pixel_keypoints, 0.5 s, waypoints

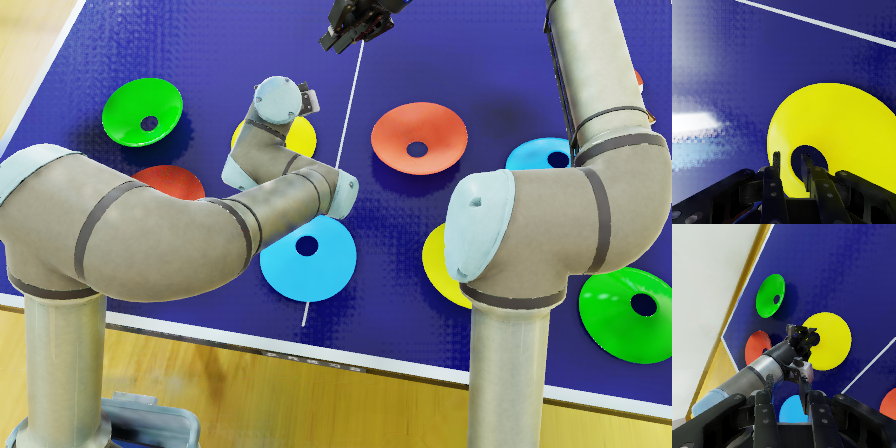R -3 -311 976, -67 48 57, 63 -3 77, 30. L -144 -219 1207, -16 -7 98, 29 95 11, 25. Camera 1023, -3 -47 -88

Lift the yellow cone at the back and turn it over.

R548159500490228502506236498 L435339519435362517430335517
